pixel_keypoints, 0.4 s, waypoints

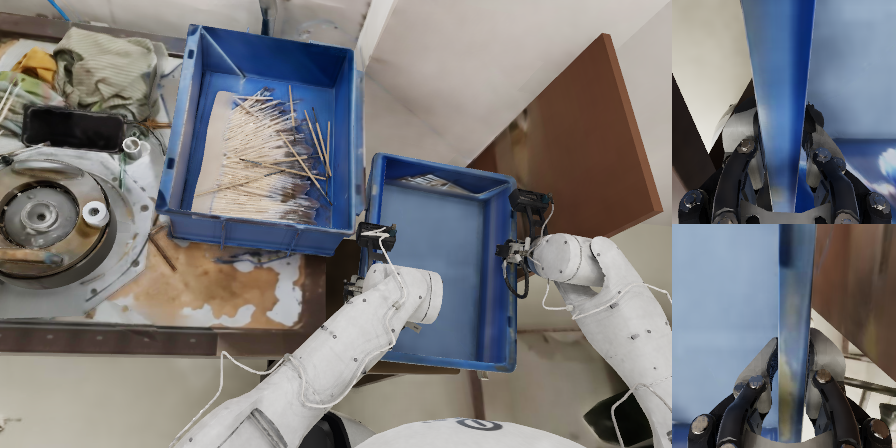R 350 58 1013, -18 -2 98, 97 15 18, 14. L 55 134 936, -16 13 98, 98 17 14, 17. Camera 850, 24 -38 -89

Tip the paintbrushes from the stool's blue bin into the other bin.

R677566549640563542649564540 L534636524521640517512639518
